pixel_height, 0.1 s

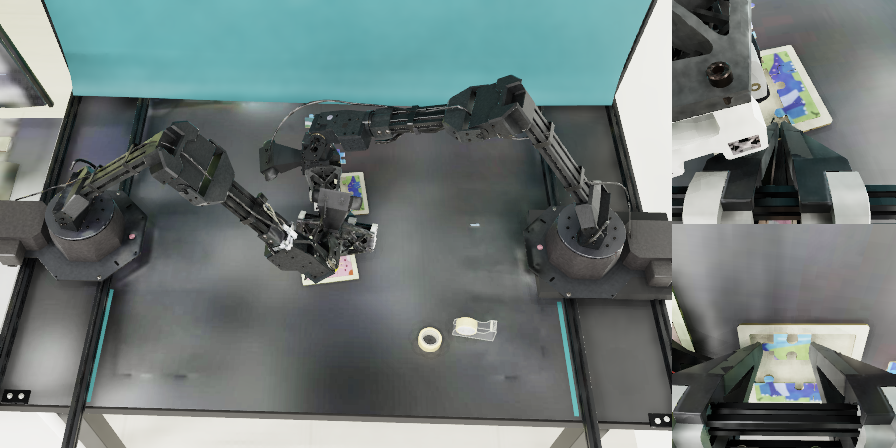R -17 1234 895, 1 100 0, -10 0 100, 37. L 24 1238 859, 22 42 88, 97 -3 -23, 0. Camera 1254, 0 83 56, 100 0 0

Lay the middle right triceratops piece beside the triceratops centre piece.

R324192027501501502463 L341217004498499503500
